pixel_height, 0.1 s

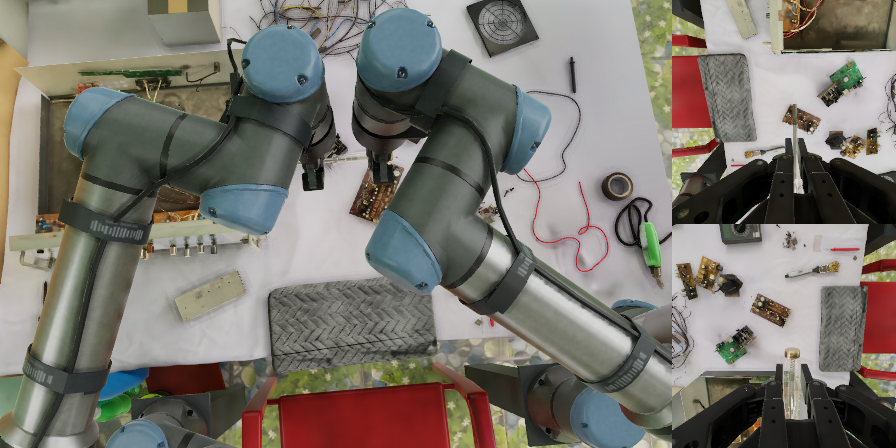R 57 784 261, 0 100 0, 8 0 -100, 20. L -30 794 254, 6 100 1, -8 0 100, 7. Camera 1222, 0 98 20, 100 0 0

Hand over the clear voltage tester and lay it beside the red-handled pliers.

R375154437500500500539 L316161428500500500494
